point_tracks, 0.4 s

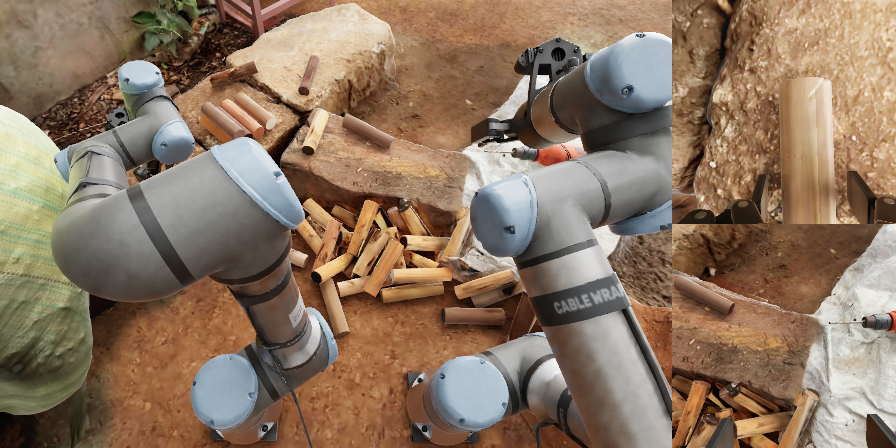R 294 -143 691, 1 1 100, 100 0 -1, 88. L -430 -113 990, -22 51 83, 38 -74 55, 57. Camera 964, 0 -50 -86
0: (540.3, 123.1, 0.571)
1: (474.2, 141.4, 0.691)
2: (536.5, 141.3, 0.690)
10: (155.6, 146.2, 0.890)
11: (172.4, 168.2, 1.011)
12: (153.1, 189.3, 0.968)

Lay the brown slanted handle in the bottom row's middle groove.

10: (155.5, 146.3, 0.890)
11: (165.5, 175.9, 0.996)
12: (160.5, 181.3, 0.985)
